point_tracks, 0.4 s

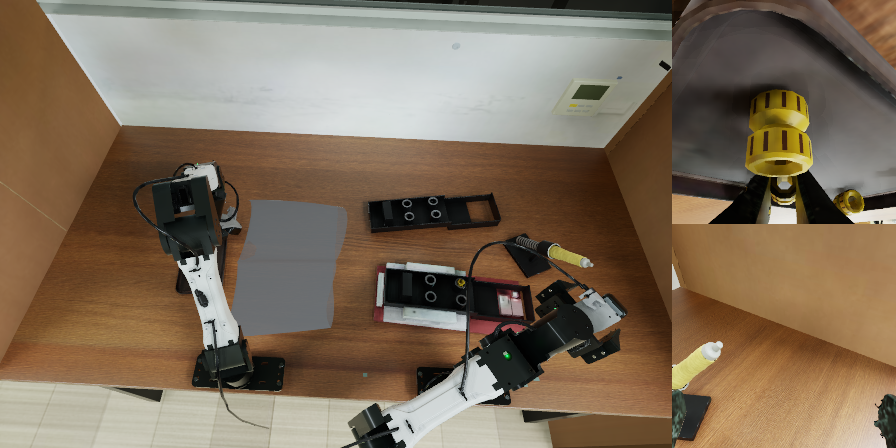R 484 161 707, 87 -26 42, 45 76 -47, 94. L -362 72 1013, -35 76 54, 70 60 -39, 14. Camera 925, 2 -52 -85
0: (553.0, 333.6, 0.657)
1: (570.7, 284.2, 0.734)
2: (617.3, 336.8, 0.681)
10: (209.4, 216.3, 0.948)
11: (205.5, 254.8, 1.006)
12: (198.4, 246.9, 1.020)

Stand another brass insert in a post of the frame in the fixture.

0: (553.1, 333.6, 0.657)
1: (570.6, 284.2, 0.734)
2: (617.2, 336.9, 0.681)
10: (206.5, 209.6, 0.928)
11: (201.6, 247.1, 0.991)
12: (197.4, 242.4, 0.999)
